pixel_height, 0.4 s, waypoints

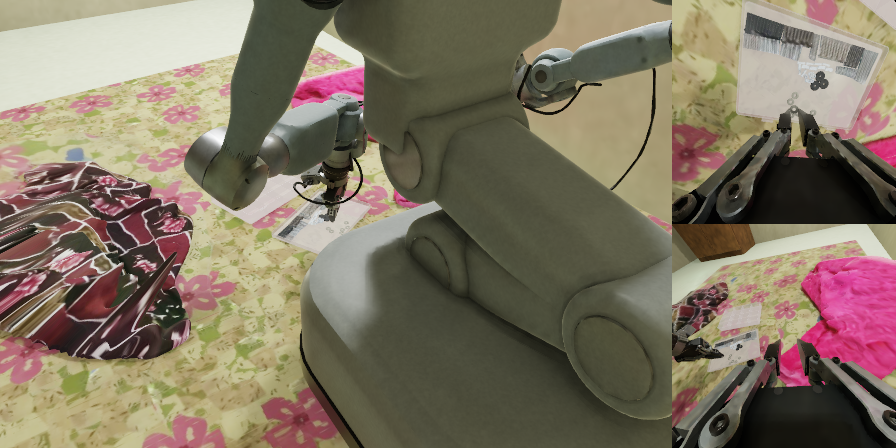R 257 648 1300, -66 58 47, 66 16 73, 24. L -7 832 1137, -5 98 20, 32 -17 93, 12. Camera 883, 0 60 80, 100 0 0

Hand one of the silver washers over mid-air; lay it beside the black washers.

R422121235471492517499 L332203093538536512496
